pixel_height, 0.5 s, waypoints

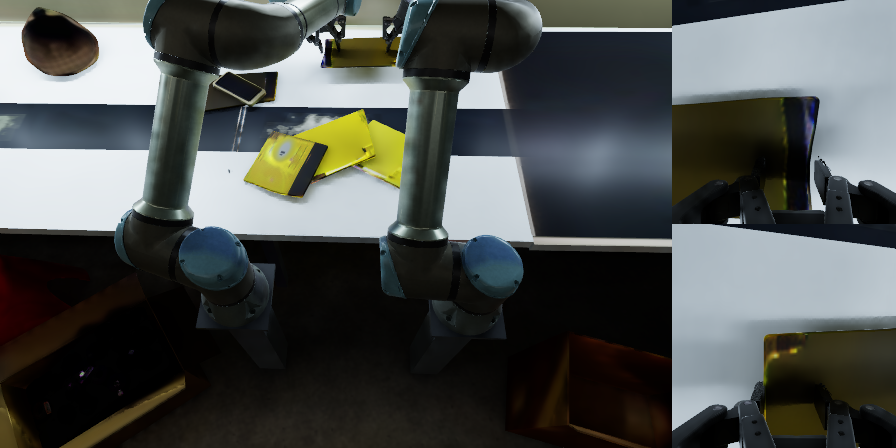R 168 907 1109, -22 98 0, -98 -22 3, 49. L -34 905 1120, 22 98 -2, -97 22 6, 49. Camera 970, -1 87 49, 100 2 0

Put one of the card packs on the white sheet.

R387052050500504501499 L323048052500504499499
